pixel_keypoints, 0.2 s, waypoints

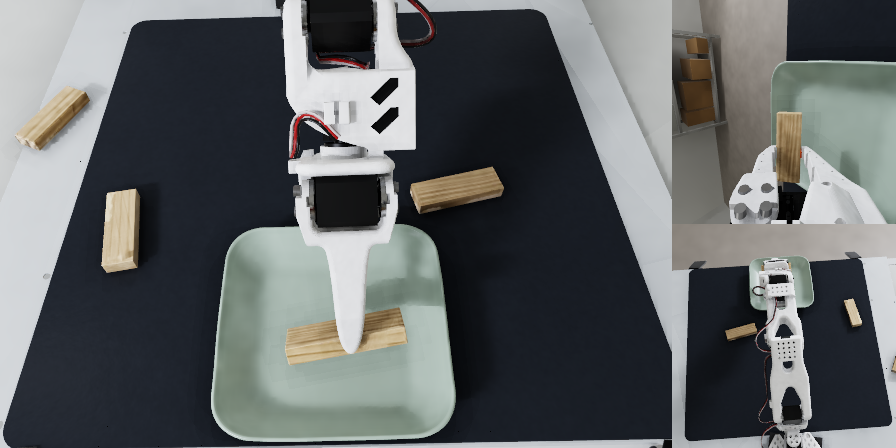R 7 53 294, 4 98 21, -1 -21 98, 21. Camera 327, -3 -56 -83

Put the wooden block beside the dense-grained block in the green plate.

R511356534519701550517667511
